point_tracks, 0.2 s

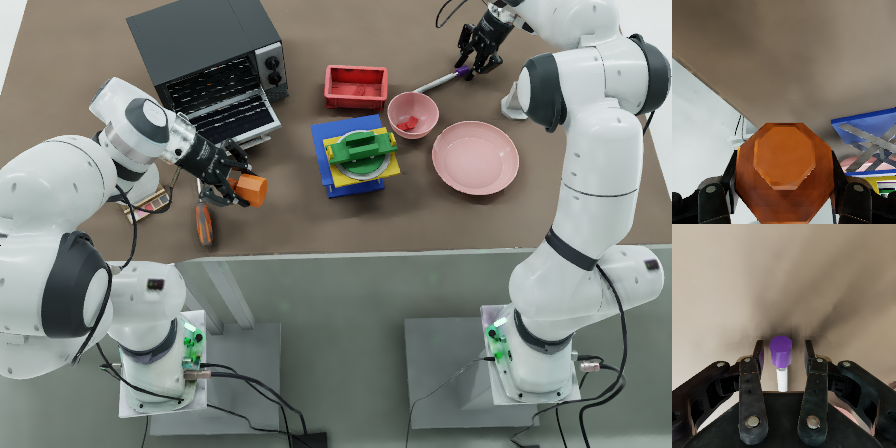R 322 -386 1448, -36 56 74, 45 80 -39, 42. L -180 -69 1206, 68 47 56, 27 -87 40, 59. Camera 1165, -1 -42 -91
0: (491.4, 31.7, 1.359)
1: (457.8, 61.9, 1.460)
2: (471.0, 79.0, 1.436)
10: (203.4, 160.3, 1.140)
11: (256.3, 175.0, 1.222)
12: (243.5, 207.3, 1.190)

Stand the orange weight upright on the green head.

0: (491.4, 31.7, 1.359)
1: (457.8, 61.8, 1.460)
2: (471.1, 79.1, 1.436)
10: (202.7, 156.4, 1.134)
11: (252.8, 178.9, 1.209)
12: (246.0, 195.1, 1.195)
